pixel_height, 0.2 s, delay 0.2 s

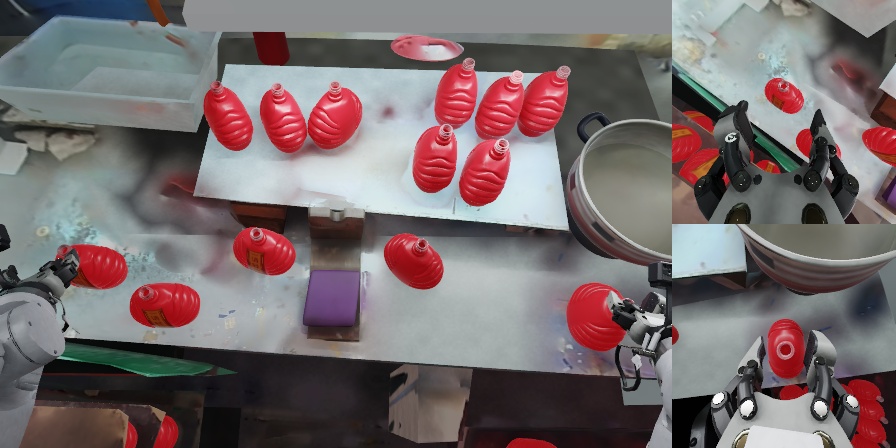R 533 763 184, 14 67 73, 98 1 -19, 56. L -487 686 221, -39 67 63, 85 0 52, 79. Camera 923, 0 92 40, 100 0 0

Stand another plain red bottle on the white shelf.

R625301151500500500499 L048267237500500500501
